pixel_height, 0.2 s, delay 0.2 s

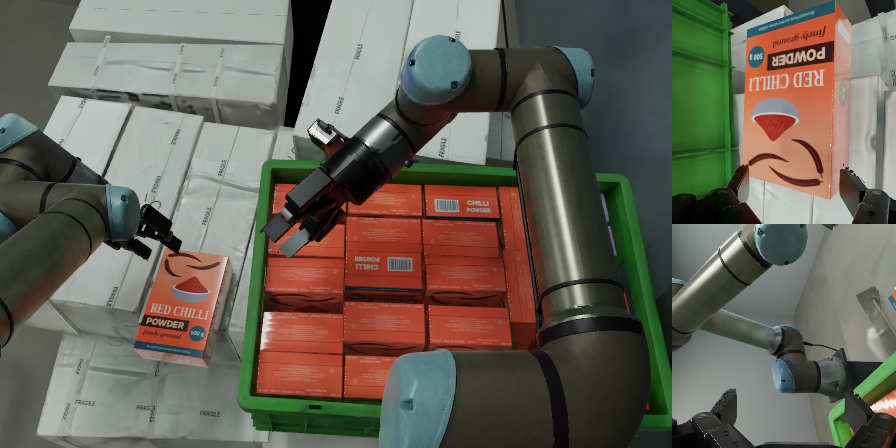R -78 717 370, -72 24 -65, 12 97 21, 87. L -303 957 486, 55 82 -17, -82 57 10, 74. Camera 1061, 0 87 49, 100 0 0

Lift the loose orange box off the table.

R259247342492505505501 L152258108499499485508
